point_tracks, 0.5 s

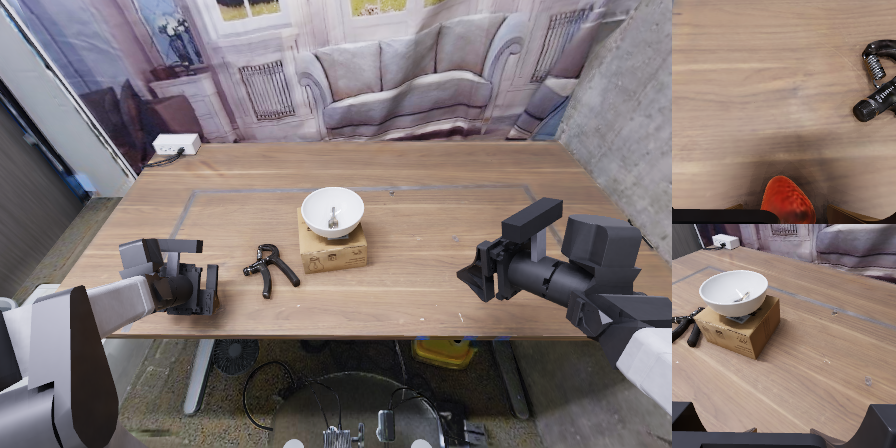R 243 83 561, -47 -24 85, 85 -39 36, 47. L -304 180 703, 6 9 99, 100 3 -7, 74. Camera 645, -2 -68 -73
0: (541.0, 300.4, 0.459)
1: (458.9, 279.0, 0.549)
2: (484.9, 262.6, 0.573)
10: (168.1, 315.4, 0.584)
11: (220.4, 305.7, 0.700)
12: (179.8, 303.9, 0.706)

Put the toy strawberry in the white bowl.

0: (541.0, 300.4, 0.459)
1: (459.0, 279.0, 0.549)
2: (484.9, 262.6, 0.573)
10: (167.7, 312.0, 0.584)
11: (219.8, 302.1, 0.701)
12: (179.1, 300.2, 0.707)
